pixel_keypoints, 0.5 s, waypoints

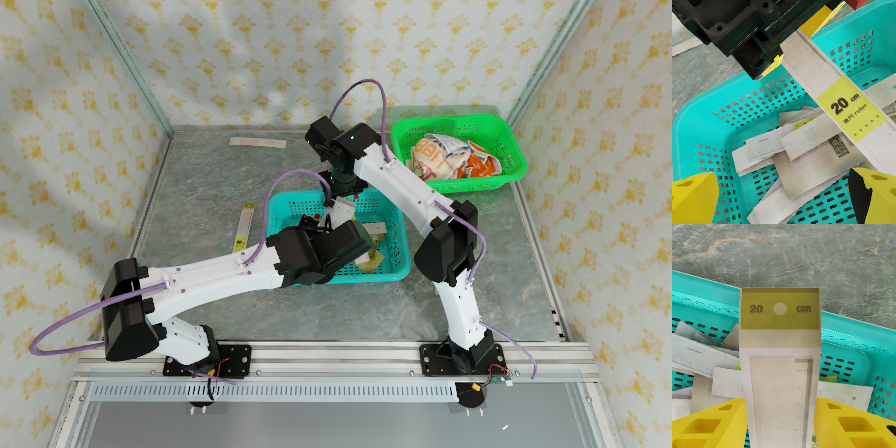R 11 -80 837, -5 24 97, 95 -28 12, 34. L -22 9 743, 4 -38 92, 92 38 11, 65. Camera 855, 0 -50 -87

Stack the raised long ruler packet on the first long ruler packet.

R516419469496437475514444474 L486542500508515500473494499
